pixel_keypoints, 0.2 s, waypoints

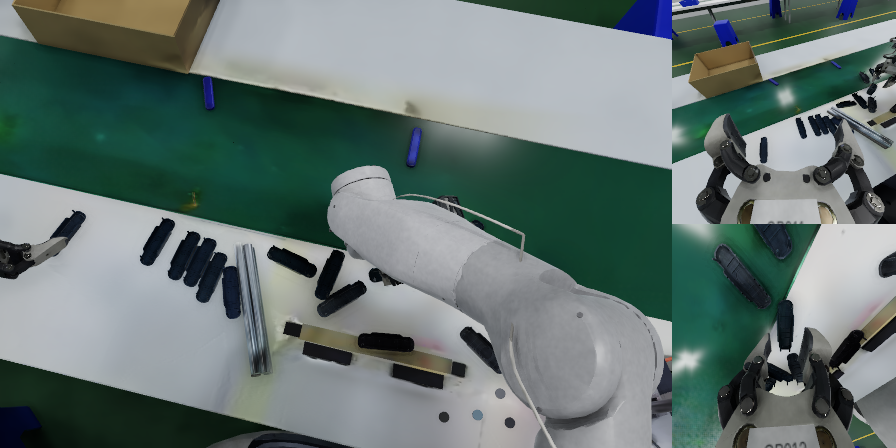R 100 63 974, 26 31 92, 23 90 -37, 39. L -397 -21 794, 57 -62 54, 81 55 -22, 126. Camera 975, 0 -38 -92

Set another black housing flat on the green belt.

R549528502557532502568586501
